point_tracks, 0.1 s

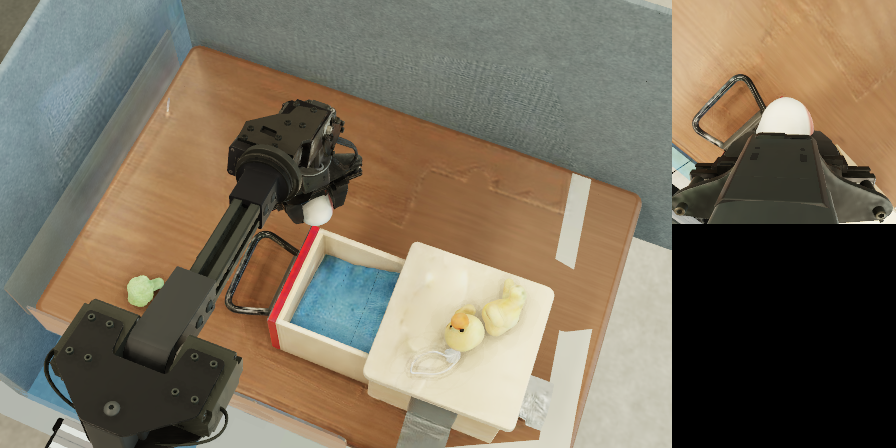R -21 -20 823, 0 43 90, 91 -38 18, 32. Camera 871, 0 -44 -90
0: (311.3, 139.7, 0.715)
1: (290.7, 213.3, 0.819)
2: (338.8, 193.6, 0.828)

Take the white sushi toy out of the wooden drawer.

0: (293.9, 119.8, 0.744)
1: (291.2, 194.8, 0.846)
2: (309.7, 188.3, 0.850)
